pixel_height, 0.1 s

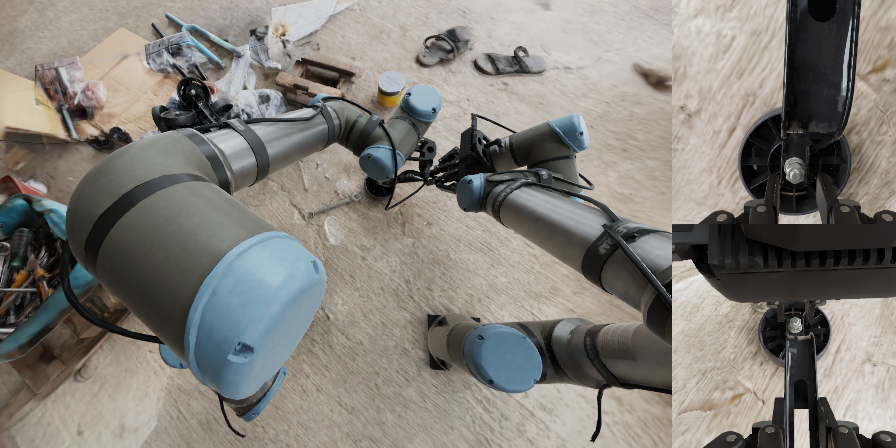R 251 652 349, -63 77 13, 21 0 98, 25. L 126 694 377, -8 100 1, -17 0 -99, 30. Camera 770, -3 95 31, 100 3 0

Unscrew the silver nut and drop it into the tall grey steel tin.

R429178118500500500475 L383178074500502500501
